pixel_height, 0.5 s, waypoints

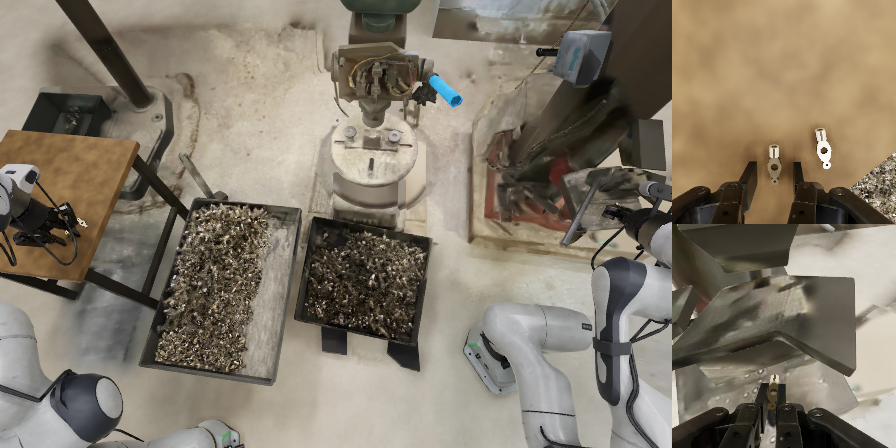R 653 819 397, 22 73 65, 94 1 -33, 10. L -707 830 354, 1 100 0, 76 -1 64, 33. Camera 1319, -3 91 41, 100 4 0

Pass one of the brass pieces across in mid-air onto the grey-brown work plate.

R620209499498501500514 L068237489500500500467
